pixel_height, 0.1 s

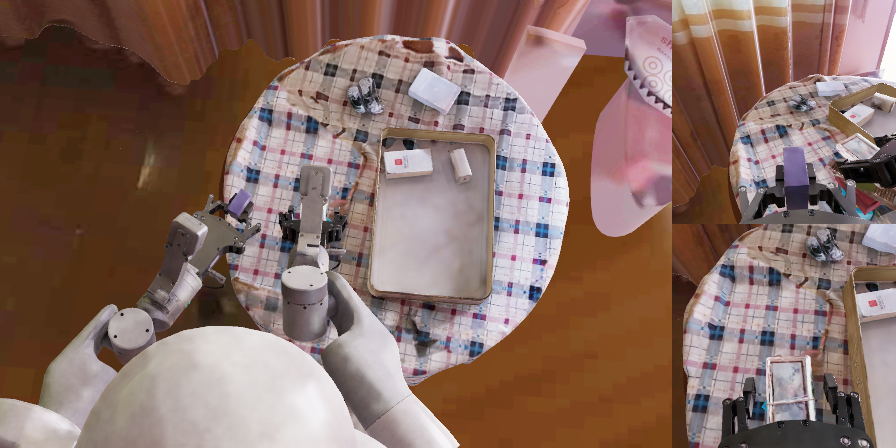R -31 1176 371, 2 71 70, 100 0 -3, 64. L -143 1136 371, 51 25 83, 85 0 -53, 18. Camera 1295, 0 96 29, 100 0 0

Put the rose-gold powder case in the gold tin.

R313214118501499500494 L240207159500500500493
